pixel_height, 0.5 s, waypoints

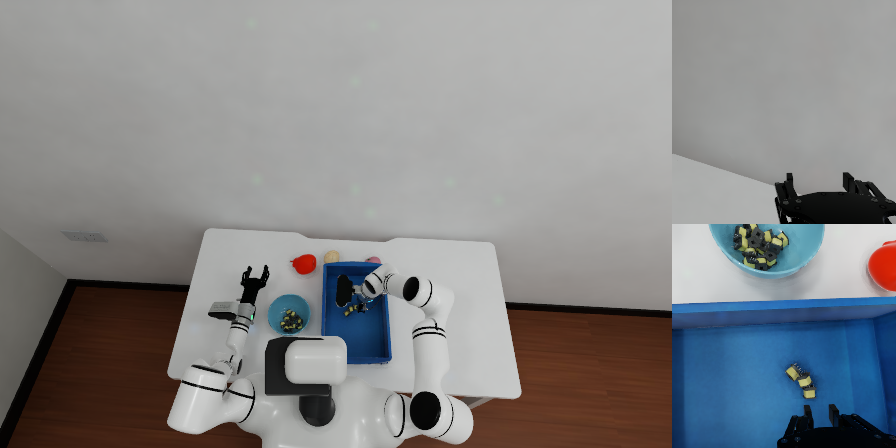R 94 1329 513, -10 98 16, 7 -16 99, 24. L -264 1263 610, 15 6 99, 92 -36 -12, 62. Camera 1417, 1 84 54, 100 -1 0

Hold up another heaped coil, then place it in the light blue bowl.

R359304078501495498499
